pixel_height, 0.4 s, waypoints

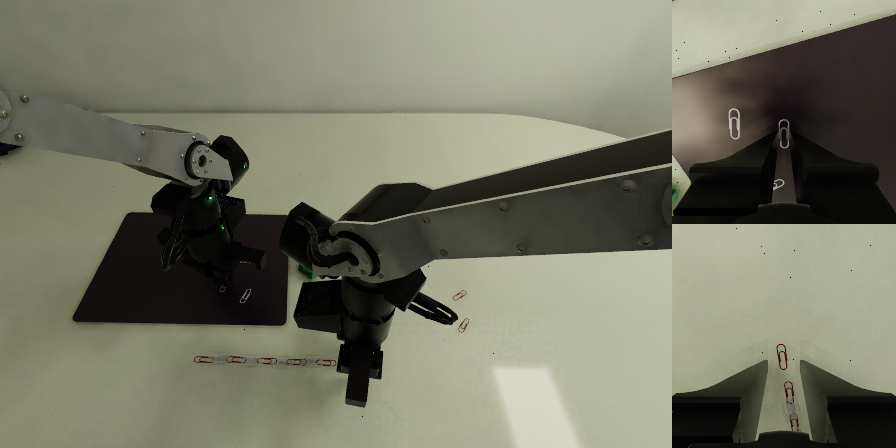R 36 434 178, 0 100 0, -17 0 -99, 27. L -180 453 307, -1 100 -2, -96 0 27, 9. Camera 469, 1 72 69, 100 -1 0

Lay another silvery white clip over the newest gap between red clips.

R379340057501536501501 L228272052502519499493
